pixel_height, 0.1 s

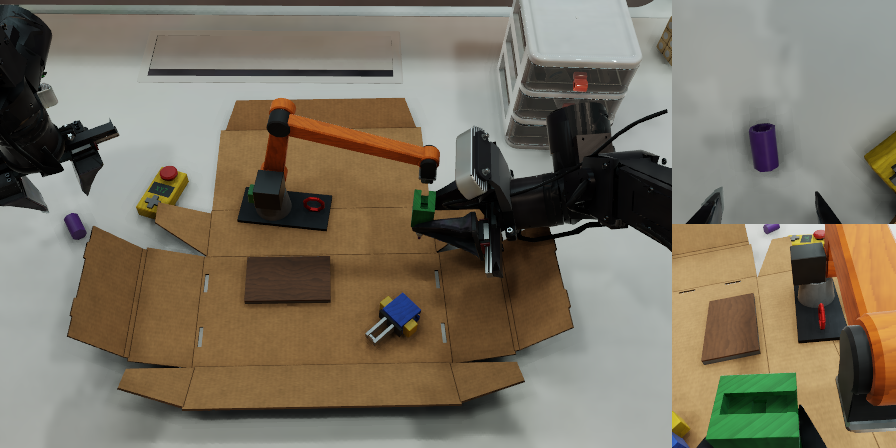R 98 620 446, -93 36 11, 12 0 99, 30. L -322 624 481, -5 99 11, 88 -1 47, 46. Camera 698, 0 82 58, 100 0 0

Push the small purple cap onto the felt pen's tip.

R425217078500500500484 L063198074498499500499
